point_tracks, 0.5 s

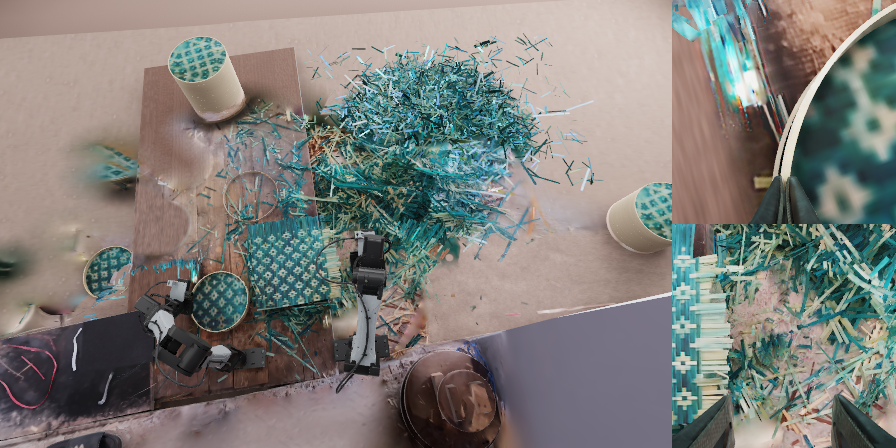R 93 103 1171, -2 -17 99, 99 -13 0, 49. L -570 277 1420, 14 -26 95, 98 14 -11, 3. Camera 1453, -5 -34 -94
0: (369.0, 266.3, 1.053)
1: (354.3, 257.2, 1.171)
2: (375.7, 254.4, 1.171)
10: (172.7, 309.9, 1.306)
11: (193.0, 295.4, 1.419)
12: (187.5, 294.4, 1.421)

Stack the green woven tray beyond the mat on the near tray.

0: (369.0, 266.3, 1.053)
1: (354.3, 257.2, 1.172)
2: (375.7, 254.4, 1.171)
10: (172.9, 309.6, 1.316)
11: (191.9, 295.7, 1.431)
12: (187.1, 294.9, 1.432)
